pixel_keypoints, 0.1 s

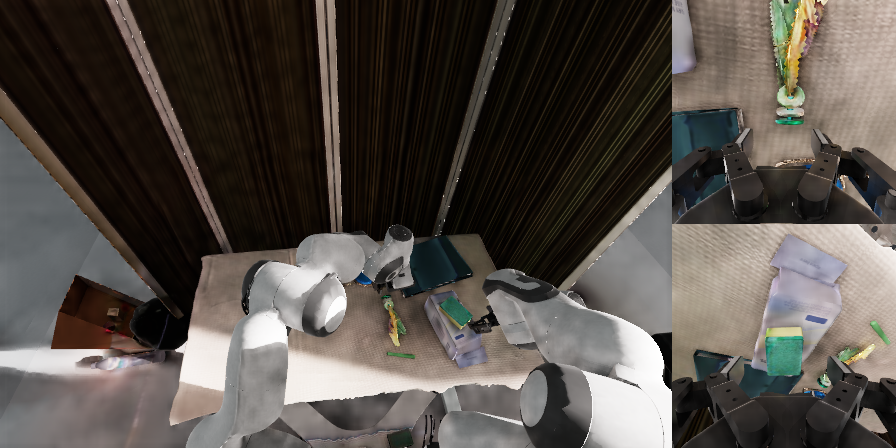R 445 287 1030, -26 32 91, -81 45 -38, 85. L 194 235 1215, 2 64 77, -97 20 -14, 62. Camera 1131, -2 -67 -74

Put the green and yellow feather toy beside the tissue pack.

R671635500655624502631654498 L555560464542593465561586464
